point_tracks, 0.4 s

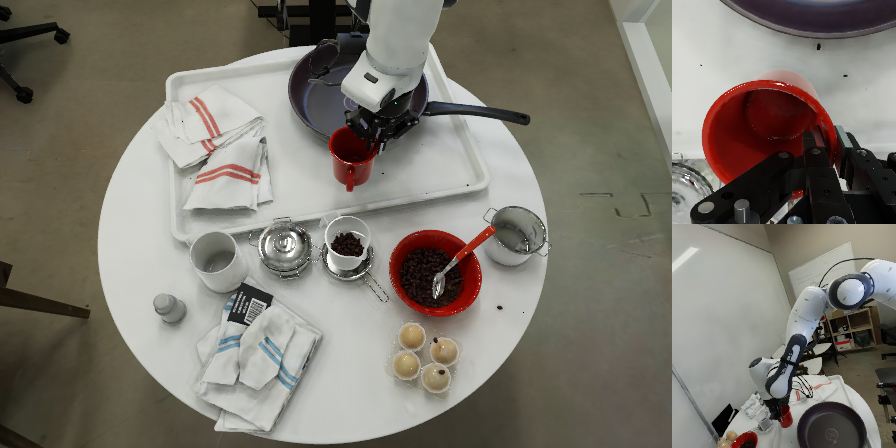R 72 -142 793, -8 49 87, 99 -4 11, 10. Camera 769, 1 -46 -89
0: (386.8, 98.8, 0.688)
1: (367.2, 147.3, 0.791)
2: (383.0, 146.9, 0.794)

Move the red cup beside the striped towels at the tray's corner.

0: (387.2, 95.1, 0.684)
1: (370.6, 142.7, 0.789)
2: (381.4, 142.4, 0.792)
